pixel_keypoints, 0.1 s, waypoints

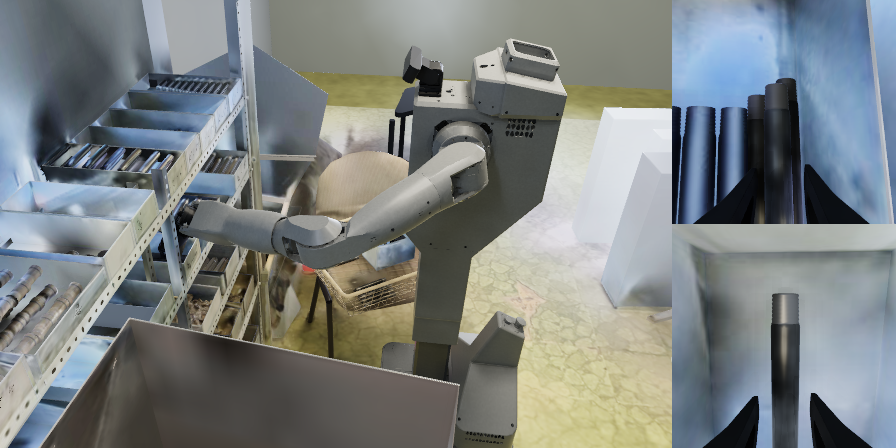R 232 119 2558, -24 87 44, -47 -50 73, 31. L -505 82 1752, -53 47 71, 14 -77 62, 29. Camera 1577, 0 -83 -56

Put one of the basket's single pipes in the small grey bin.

R561484484557526482549515486 L345518507336534509329557506
